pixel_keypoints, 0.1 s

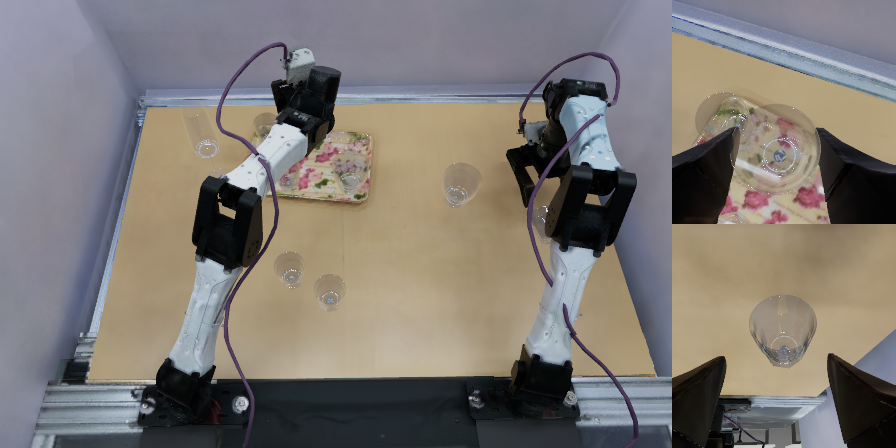R 449 -60 1054, 5 57 82, 98 -19 7, 82. L -90 -272 1103, -34 -55 76, 93 -31 19, 62. Camera 972, -1 -49 -87

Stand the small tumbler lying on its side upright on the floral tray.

R727406499686473494733460496 L475344494471303489442318492
